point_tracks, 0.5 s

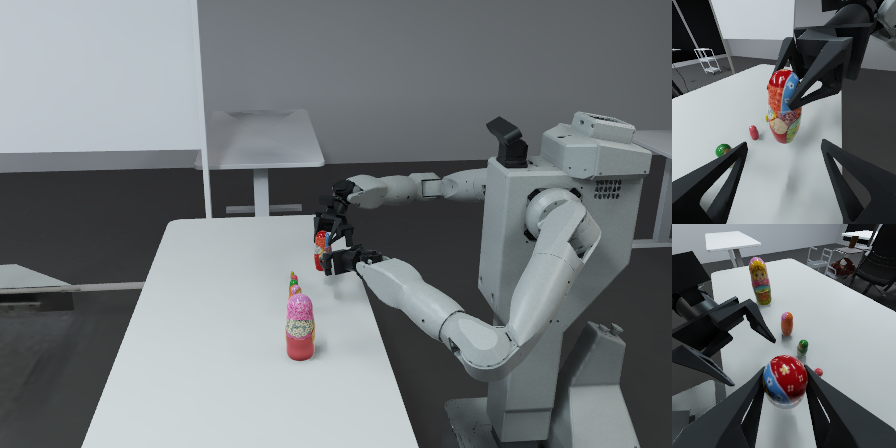R -41 51 2047, -32 73 -61, -93 -12 34, 45. L -6 103 2004, -50 -4 86, 86 -17 49, 88. Base. Camera 911, 0 -94 -34
0: (335.3, 212.6, 2.120)
1: (332.5, 241.8, 2.036)
2: (313.1, 239.0, 2.058)
10: (354.9, 261.6, 1.900)
11: (349.2, 254.4, 2.030)
12: (318.5, 261.5, 1.978)
base: (0.000, 0.000, 0.000)

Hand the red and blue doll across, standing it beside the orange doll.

0: (335.2, 212.6, 2.121)
1: (330.9, 241.5, 2.039)
2: (314.6, 239.2, 2.057)
10: (349.4, 262.8, 1.924)
11: (344.1, 255.9, 2.055)
12: (313.5, 263.1, 2.001)
